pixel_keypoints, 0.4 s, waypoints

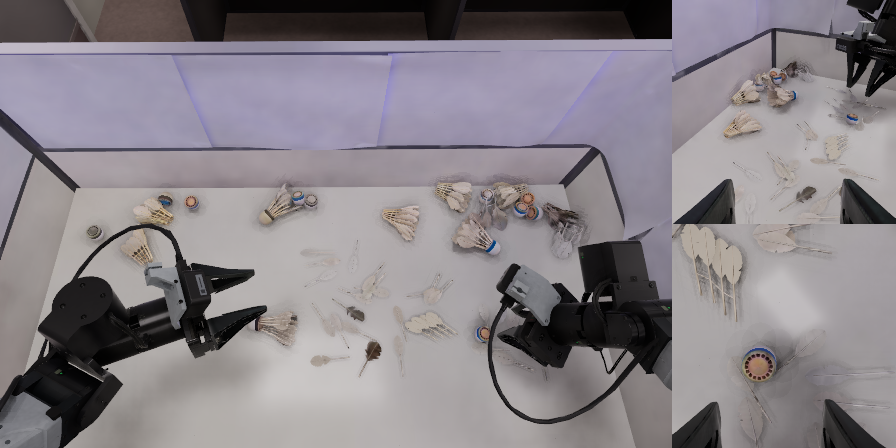R 278 158 675, -39 21 90, 59 -70 41, 50. L -114 90 568, 91 -27 31, 39 81 -43, 51. Camera 763, 0 -43 -90

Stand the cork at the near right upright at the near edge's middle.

R742653503665681499681633500 L337641511437638491425567481
